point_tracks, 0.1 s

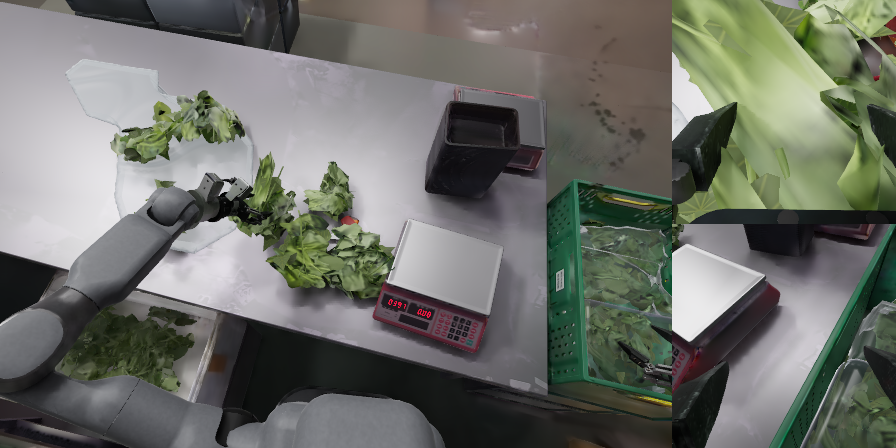R 634 234 762, -31 -41 86, 93 -32 18, 88. L -211 -56 1039, 48 -9 87, 70 63 -32, 82. Camera 1076, 0 -44 -90
0: (704.3, 379.6, 0.659)
1: (616.7, 345.0, 0.752)
2: (656.8, 325.7, 0.772)
10: (232.0, 206.5, 0.934)
11: (274.0, 215.5, 1.023)
12: (251.2, 193.6, 1.055)

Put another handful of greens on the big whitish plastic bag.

10: (219.3, 201.8, 0.921)
11: (262.0, 209.0, 1.012)
12: (239.6, 189.2, 1.041)
